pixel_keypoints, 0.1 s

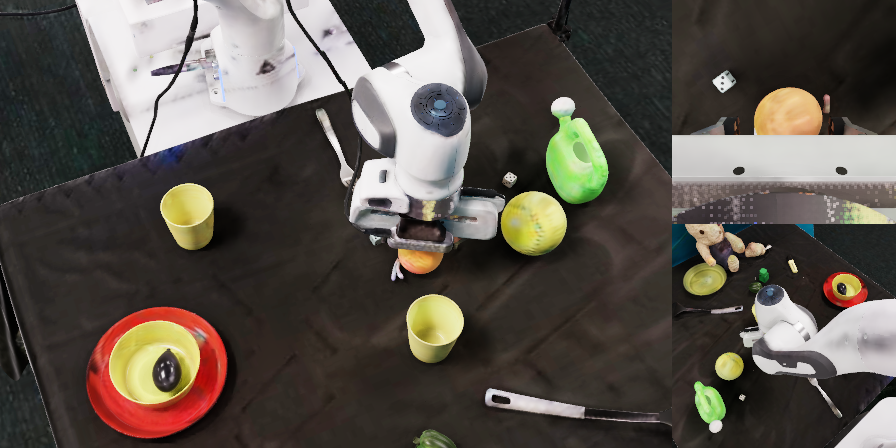R 119 20 1256, 0 55 83, 99 9 -6, 78. Camera 1126, 0 -55 -84

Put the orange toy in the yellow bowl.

R592467513549532512620542512
